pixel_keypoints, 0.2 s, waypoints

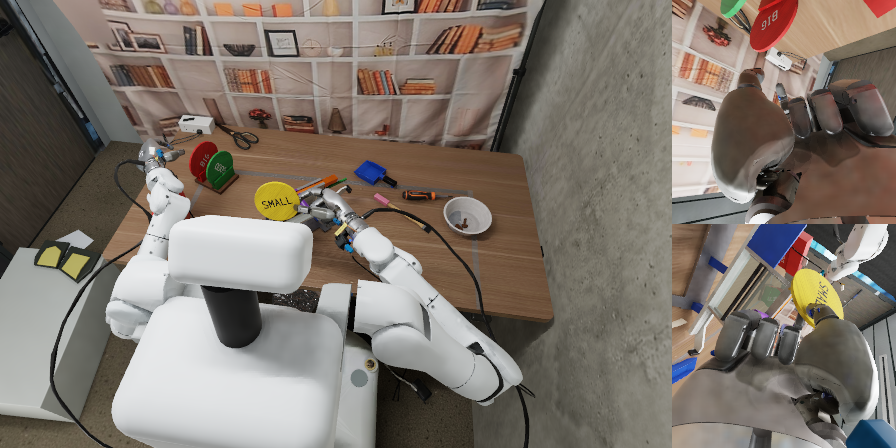R -110 -54 1057, -96 13 24, -13 56 -82, 5, tips -57 -159 226, -55 -171 226, -31 -148 132, -10 -150 128, 9 -157 121. L -525 -243 1283, 26 -9 96, -91 -34 22, 26, tips -58 152 217, -58 188 218, -28 156 122, -8 158 118, 12 163 109. Camera 1106, 0 -61 -79

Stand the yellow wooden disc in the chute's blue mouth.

R488452487449465491447471499i500500500r500500500 L315385500335386501348394499t500500500i500500500m500500500
